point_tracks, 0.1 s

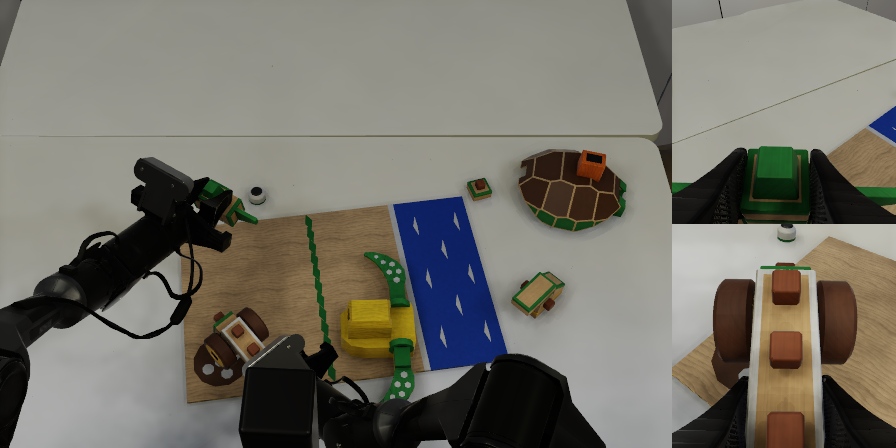R -98 187 1100, -57 -23 79, 73 -58 35, 31. L -163 -41 1098, 48 -47 74, 85 45 -27, 30. Camera 1082, 0 -58 -82
0: (311.5, 400.9, 1.005)
1: (247.7, 377.1, 1.091)
2: (276.8, 352.5, 1.109)
10: (155.3, 235.9, 1.009)
11: (228.9, 201.2, 1.091)
12: (198.1, 184.7, 1.105)

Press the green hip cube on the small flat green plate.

0: (329.5, 387.1, 0.981)
1: (272.5, 354.0, 1.072)
2: (283.6, 343.3, 1.078)
10: (157.0, 234.9, 1.004)
11: (217.9, 194.4, 1.094)
12: (205.1, 190.0, 1.100)
